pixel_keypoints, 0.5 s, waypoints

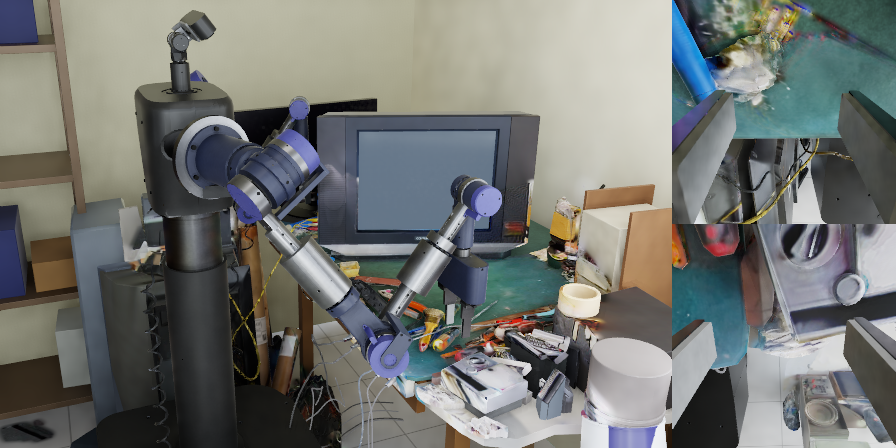R 264 220 1548, 1 94 34, 37 31 -88, 59. L -104 -87 2367, 4 94 33, 39 29 -87, 45. Camera 876, 0 -94 -34

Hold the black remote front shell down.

R616552605605608602614630609 L467410500472465502466458498
